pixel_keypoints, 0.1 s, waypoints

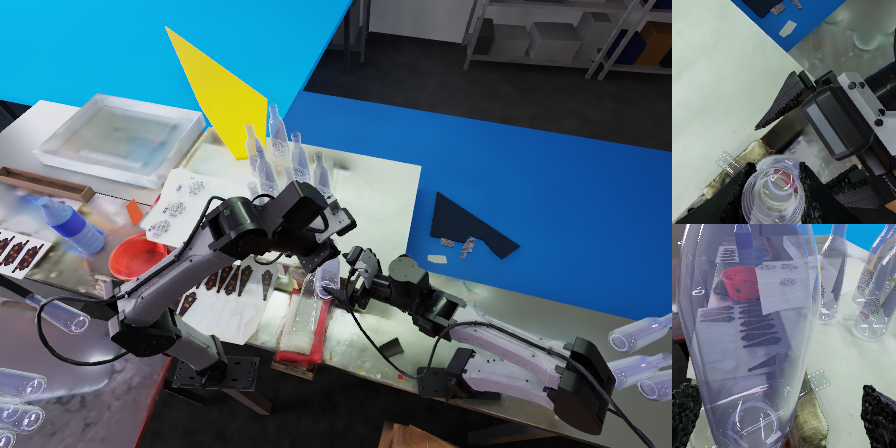R 3 113 802, -85 -22 48, 47 -73 49, 94. L -9 52 718, 54 20 82, 49 72 -50, 27. Camera 960, -1 -57 -82

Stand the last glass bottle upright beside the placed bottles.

R548597500489605498513544503 L460516474504532479500521461
